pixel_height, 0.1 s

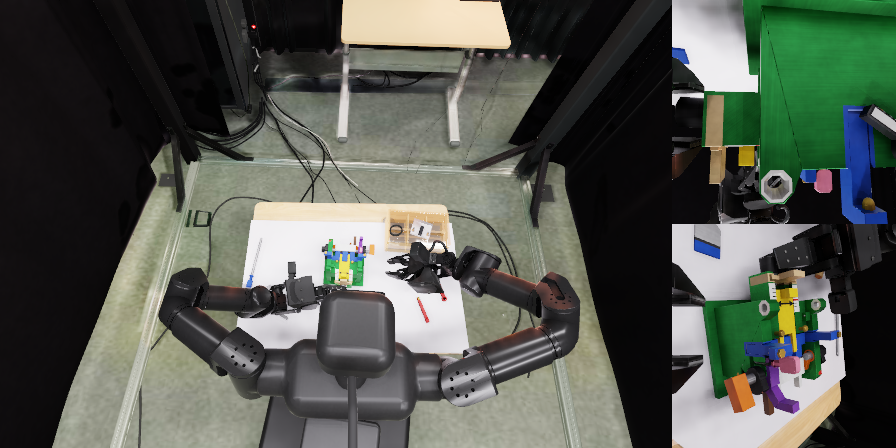R 198 1211 459, -80 57 18, 23 1 97, 36. L 24 1263 388, 97 13 19, 14 -99 -1, 35. Camera 1337, 1 89 46, 100 -1 0

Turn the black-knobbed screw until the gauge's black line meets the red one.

R391268126500500500501 L340292073500500500501
